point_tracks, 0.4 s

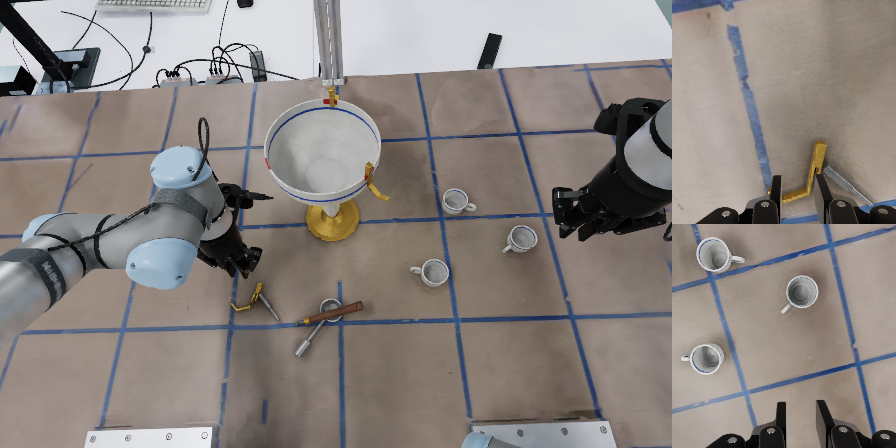R 353 10 549, 6 43 90, 97 18 -15, 24. L -203 99 777, 7 58 81, 98 9 -15, 26. Camera 814, -5 -42 -91
0: (628.2, 189.1, 0.441)
1: (559.3, 227.8, 0.553)
2: (591.0, 233.3, 0.546)
10: (220.7, 240.3, 0.679)
11: (249.5, 272.7, 0.774)
12: (228.7, 270.2, 0.780)

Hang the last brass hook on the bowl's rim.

0: (628.0, 189.1, 0.441)
1: (559.2, 227.8, 0.553)
2: (590.8, 233.3, 0.546)
10: (241.1, 241.1, 0.676)
11: (263.3, 274.4, 0.771)
12: (243.2, 268.3, 0.779)
